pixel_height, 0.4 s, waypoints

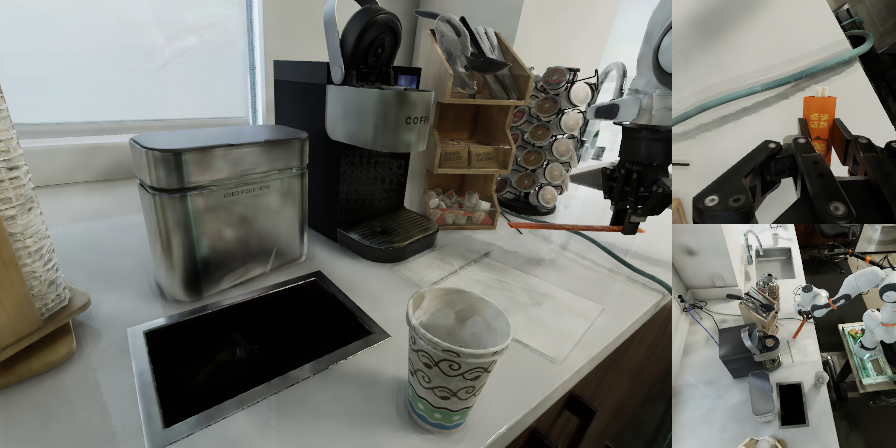R 502 222 535, 9 100 -1, -1 -1 -100, 25. Camera 319, 2 41 91, 100 -5 0

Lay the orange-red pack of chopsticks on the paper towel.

R587265067500503505475
